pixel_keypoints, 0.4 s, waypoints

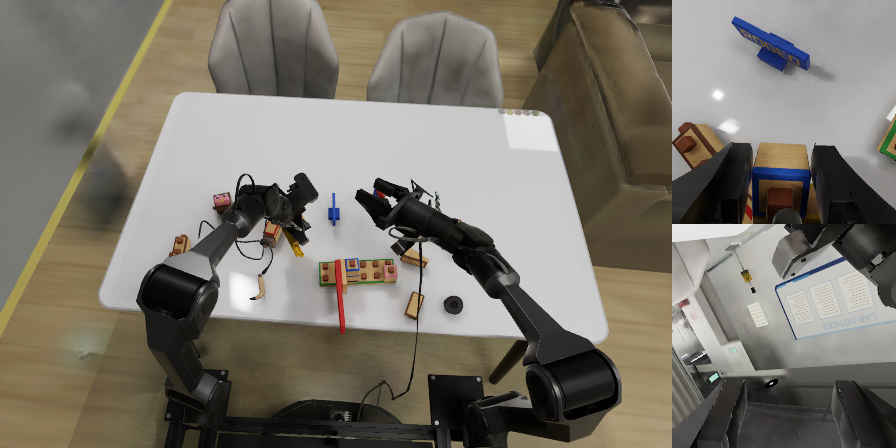R 70 -64 785, -78 -51 36, -58 39 -71, 47. L -86 -15 988, 29 14 95, 48 83 -27, 31. Camera 960, 0 -51 -86

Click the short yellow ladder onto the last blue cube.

R589498500546441503526460498 L455485516471514516470502508
